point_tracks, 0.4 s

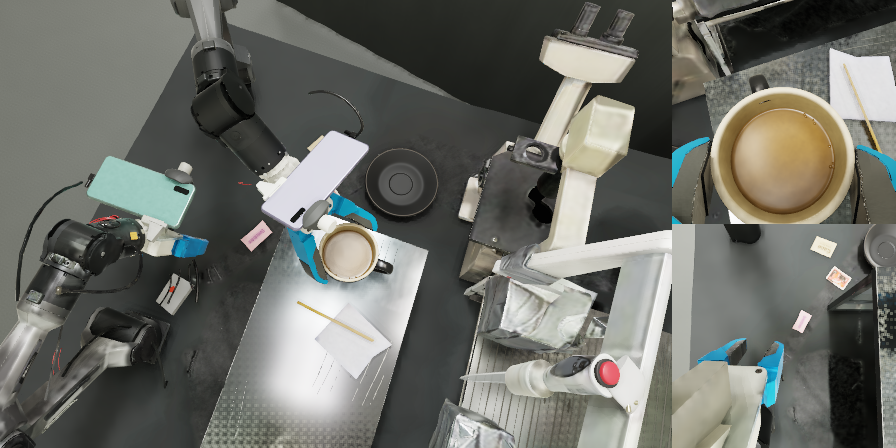R -288 25 951, 13 -3 99, 91 39 -11, 51. L 17 49 823, 53 61 59, -64 74 -20, 105. Camera 1014, 0 -28 -96
0: (155.1, 241.2, 0.832)
1: (169.5, 229.8, 0.955)
2: (202.2, 244.5, 0.947)
10: (305.7, 207.7, 0.752)
11: (322.1, 282.3, 0.810)
12: (369.9, 225.5, 0.835)

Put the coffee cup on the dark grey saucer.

0: (155.2, 241.3, 0.832)
1: (169.4, 229.9, 0.955)
2: (202.5, 244.7, 0.947)
10: (306.7, 205.8, 0.737)
11: (332.7, 274.1, 0.794)
12: (365.6, 235.3, 0.812)
